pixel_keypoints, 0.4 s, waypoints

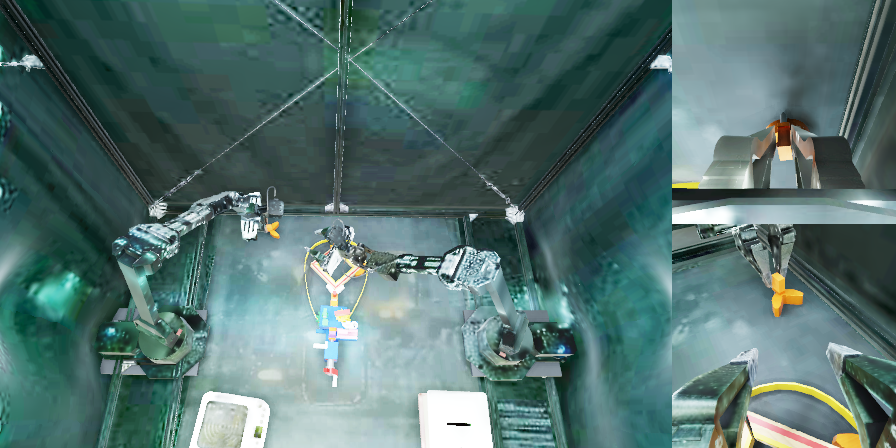R -65 56 1256, -83 -26 49, 48 -79 39, 49. L -226 11 1323, 36 40 84, 1 -91 42, 11. Camera 1231, 2 -44 -90

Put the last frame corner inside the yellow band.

R512545500472543498485512501 L410481500430495502430515498
